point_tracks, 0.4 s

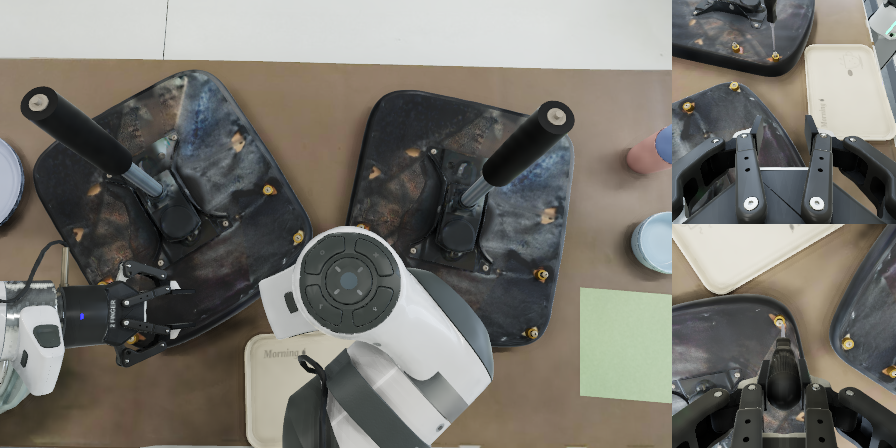R 12 86 627, 1 14 99, -90 -42 7, 26. L -219 123 629, 72 7 69, 5 99 -15, 45. Camera 874, 1 -15 -99
0: (345.0, 282.6, 0.509)
1: (358.8, 290.0, 0.626)
2: (330.2, 276.4, 0.629)
10: (95.9, 314.7, 0.546)
11: (186.5, 331.1, 0.624)
12: (186.5, 285.9, 0.634)

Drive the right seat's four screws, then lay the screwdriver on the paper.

0: (351.3, 285.0, 0.508)
1: (354.9, 286.7, 0.626)
2: (341.2, 286.0, 0.626)
10: (95.9, 314.7, 0.546)
11: (186.5, 330.8, 0.624)
12: (186.5, 286.0, 0.634)
